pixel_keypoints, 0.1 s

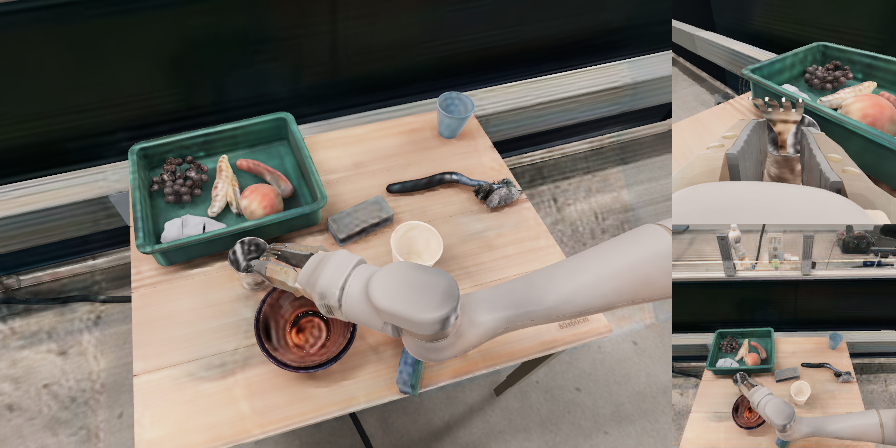R -111 57 718, -83 -20 52, 48 -73 49, 27. Camera 736, 0 -56 -83

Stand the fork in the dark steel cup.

R492581502422572500441533505
